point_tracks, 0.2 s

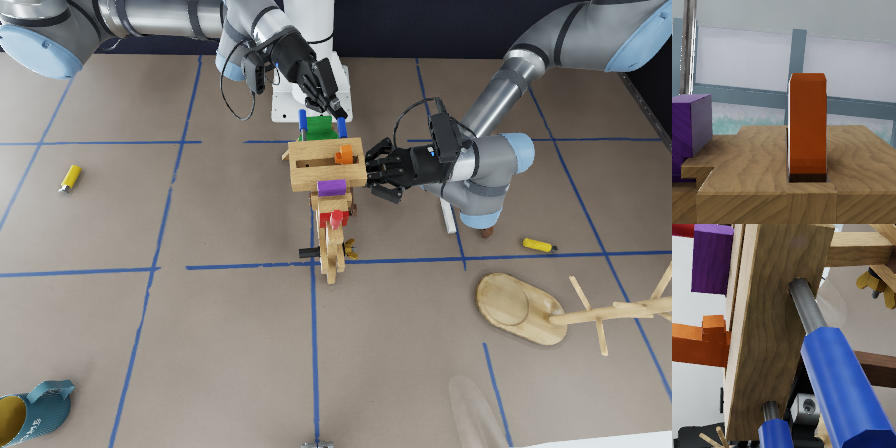R 8 -211 545, 63 78 1, -24 18 95, 0. L 30 -92 537, -99 14 3, -12 -94 32, 15. Camera 703, 5 -41 -91
0: (300.8, 66.5, 0.543)
1: (341.3, 112.0, 0.535)
2: (338.7, 117.7, 0.554)
10: (414.6, 166.6, 0.534)
11: (350.7, 167.8, 0.543)
12: (353.2, 183.8, 0.532)

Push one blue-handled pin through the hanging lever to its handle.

0: (300.8, 68.8, 0.541)
1: (341.4, 114.5, 0.533)
2: (338.9, 120.2, 0.552)
10: (414.5, 166.9, 0.533)
11: (351.1, 171.2, 0.541)
12: (352.5, 180.7, 0.534)
